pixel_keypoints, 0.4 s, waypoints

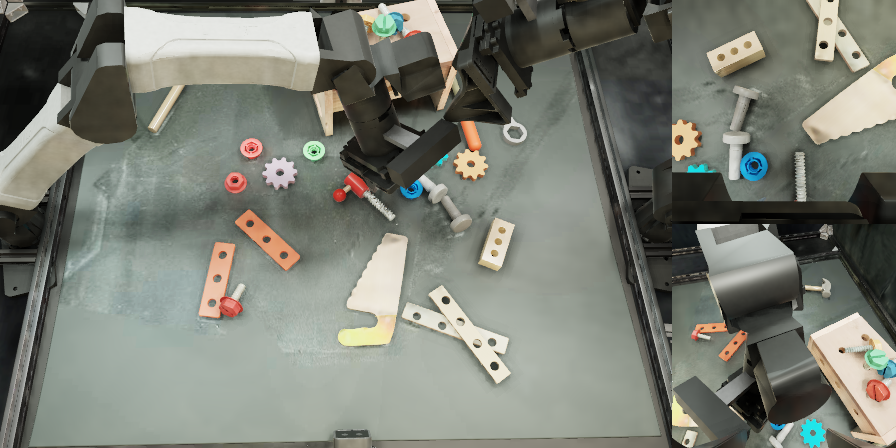R 143 -156 636, -75 11 65, 20 -90 39, 74. L 65 -68 790, 35 64 69, -74 64 -21, 36. Camera 758, 2 -40 -92

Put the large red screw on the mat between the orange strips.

R726252500617350500626253500 L516362534526472527551440530
